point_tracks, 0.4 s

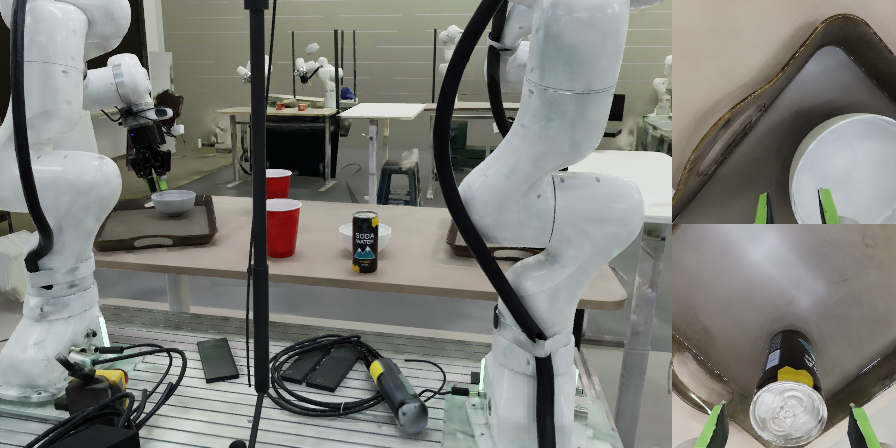R 438 -65 1301, 0 96 28, 84 -15 51, 79. L -480 -101 1618, 22 96 17, 86 -11 -51, 32. Camera 429, 0 -96 -28
0: (543.9, 138.5, 1.267)
1: (523.1, 197.0, 1.275)
2: (554.0, 191.1, 1.326)
10: (145.2, 142.6, 1.598)
11: (164.2, 185.2, 1.605)
12: (150.6, 187.9, 1.631)

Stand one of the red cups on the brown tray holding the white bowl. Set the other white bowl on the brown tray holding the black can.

0: (515.9, 120.0, 1.262)
1: (501.1, 177.4, 1.278)
2: (519.0, 175.5, 1.307)
10: (171.6, 119.8, 1.587)
11: (189.5, 163.3, 1.595)
12: (175.2, 165.8, 1.622)
